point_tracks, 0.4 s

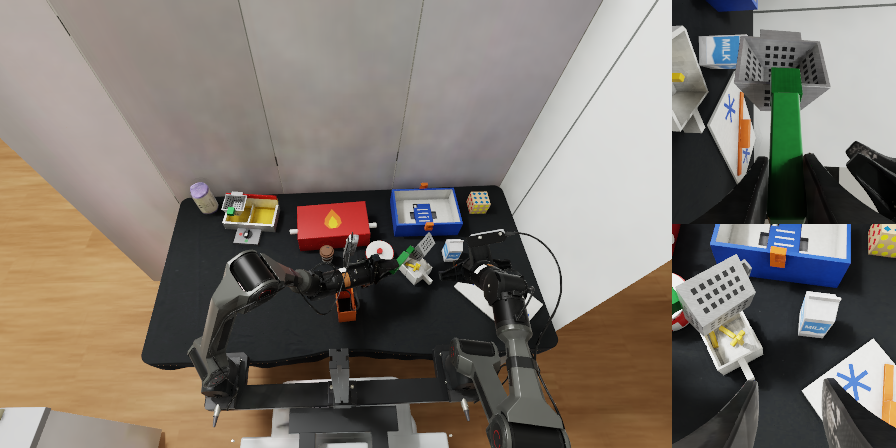R 324 100 907, -1 -10 100, 98 -18 -1, 32. L 156 115 982, 94 -19 28, 13 -56 -82, 18. Camera 1042, -3 -55 -83
0: (483.3, 274.5, 0.788)
1: (453.6, 265.0, 0.908)
2: (473.7, 261.5, 0.907)
10: (352.3, 276.2, 0.948)
11: (394.5, 262.6, 0.966)
12: (391.0, 269.1, 0.997)

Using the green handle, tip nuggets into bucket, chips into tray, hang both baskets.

0: (471.6, 271.1, 0.852)
1: (441.6, 274.6, 0.966)
2: (457.6, 266.5, 0.974)
10: (337.6, 265.2, 0.939)
11: (378.3, 253.4, 0.976)
12: (375.2, 254.9, 0.994)
